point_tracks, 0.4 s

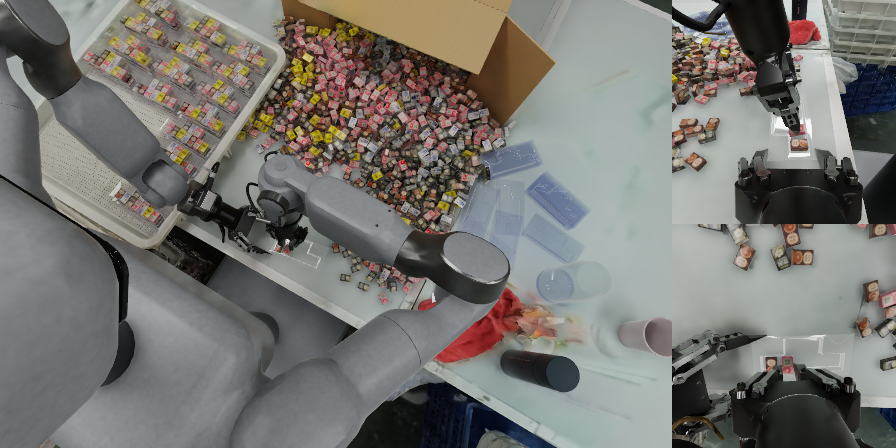R -118 59 999, -9 47 88, 93 36 -9, 15. L -150 42 1017, 71 43 55, -38 90 -21, 66. Camera 1007, 0 -24 -97
0: (286.8, 225.6, 0.893)
1: (280.9, 245.7, 1.001)
2: (294.1, 250.9, 0.997)
10: (234.6, 219.7, 0.951)
11: (268.4, 256.7, 1.008)
12: (282.7, 225.3, 1.026)

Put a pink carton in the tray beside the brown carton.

0: (281.6, 233.0, 0.889)
1: (279.9, 246.3, 1.003)
2: (291.4, 250.9, 1.001)
10: (234.5, 219.6, 0.951)
11: (268.8, 255.7, 1.008)
12: (282.2, 226.0, 1.026)
